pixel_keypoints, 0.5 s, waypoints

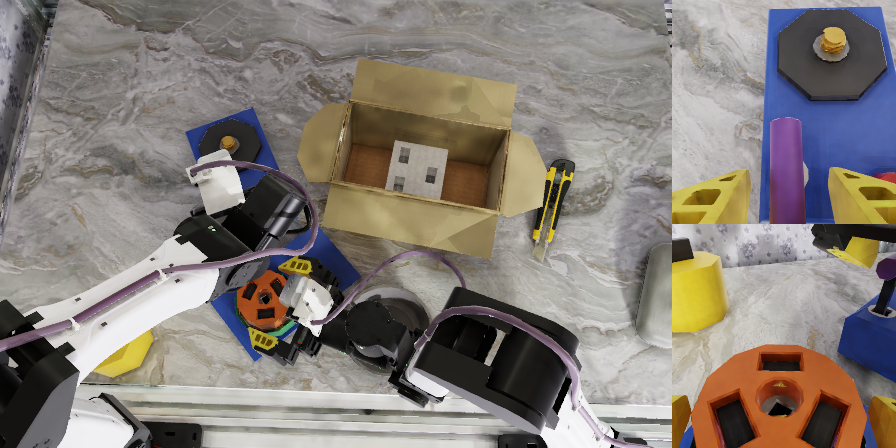R -92 110 898, -89 -30 34, 41 -86 31, 92. L -157 -26 903, -28 -36 89, 92 -38 13, 38. Camera 935, -2 -35 -94

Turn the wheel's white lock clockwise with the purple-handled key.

R511660500428641510445589491 L401520491396469490383477495
